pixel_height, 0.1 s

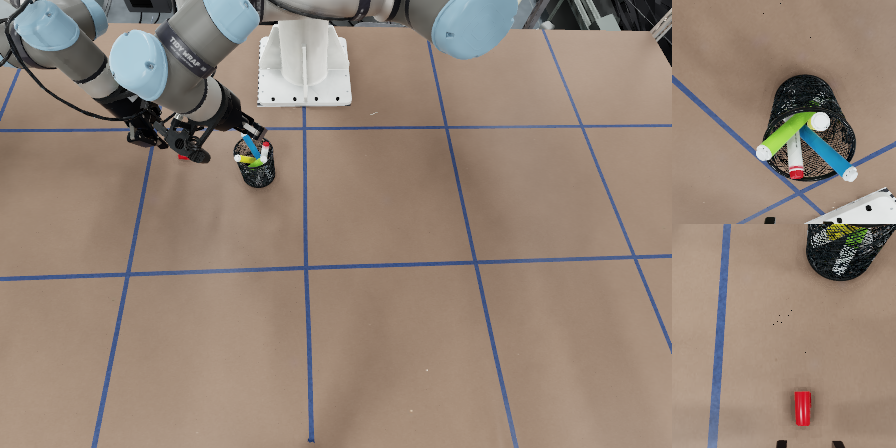R -367 723 536, 26 97 1, 5 0 -100, 35. L -139 623 496, 30 87 39, -80 0 60, 37. Camera 807, 5 91 41, 100 -6 0

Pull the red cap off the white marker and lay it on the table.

R155133103500500500501 L249125204500499500502
